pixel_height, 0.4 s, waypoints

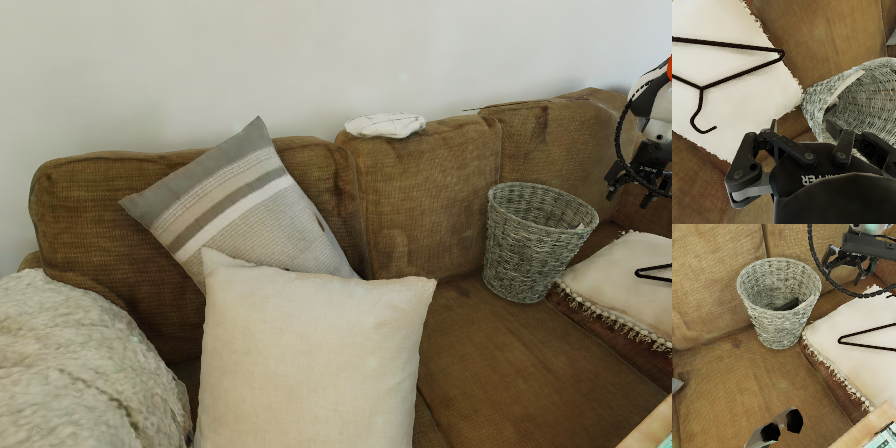R 767 538 924, -16 98 -11, -98 -15 13, 88. Camera 842, 2 56 83, 100 -3 0

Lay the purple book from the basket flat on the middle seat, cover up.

R578184344505570479499
